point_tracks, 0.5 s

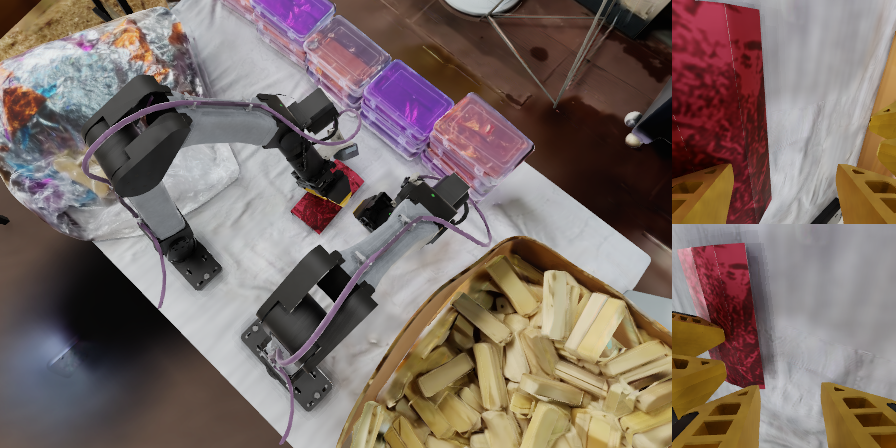R 66 -7 841, -38 -7 92, 66 67 33, 32. L -4 -56 876, 51 62 59, 57 27 -78, 56. Camera 893, 0 -26 -96
0: (400.8, 224.7, 0.730)
1: (360.8, 211.5, 0.832)
2: (377.4, 229.1, 0.849)
10: (301.7, 155.2, 0.805)
11: (344.9, 201.1, 0.847)
12: (324.2, 192.9, 0.905)

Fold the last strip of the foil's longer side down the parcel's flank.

0: (396.7, 221.9, 0.735)
1: (357.0, 208.9, 0.836)
2: (374.0, 226.8, 0.854)
10: (292.7, 137.0, 0.755)
11: (338.3, 186.7, 0.800)
12: (316.5, 178.3, 0.858)
